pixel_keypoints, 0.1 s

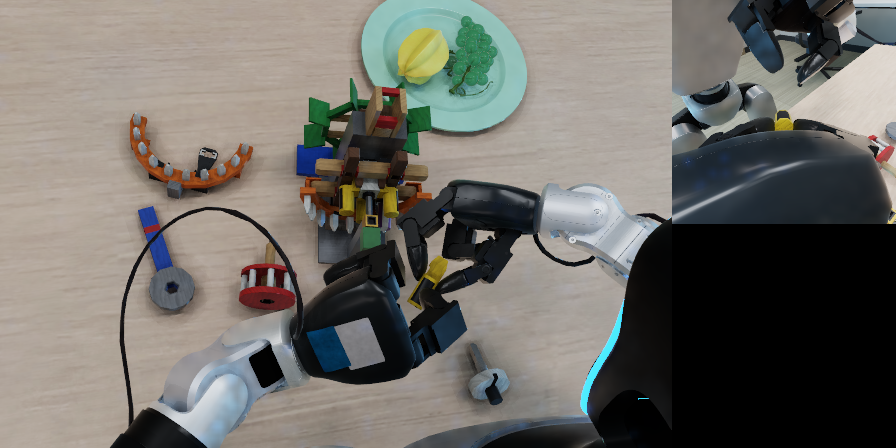R 89 56 628, -59 79 -18, -81 -56 19, 14, tips -33 75 131, -33 95 124, -59 42 53. L 65 60 574, 47 -22 85, 88 8 -47, 20, tips 24 70 118, 25 97 120, 54 44 49. Camera 728, 19 -41 -89

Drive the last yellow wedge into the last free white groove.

R653438525603585499584570498t500500500i500501500 L509677512595609508547596512t500501500i500500500
